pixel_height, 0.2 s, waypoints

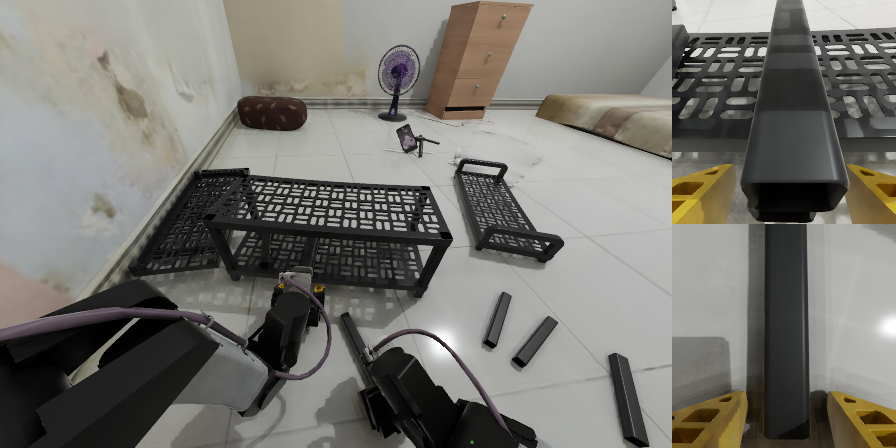R 101 533 118, -21 86 46, 91 0 41, 46. L -71 478 309, 7 34 94, 100 2 -8, 60. Camera 547, 2 65 76, 100 -3 0

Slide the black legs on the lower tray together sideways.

R380387014500500500501 L304284077503501498500
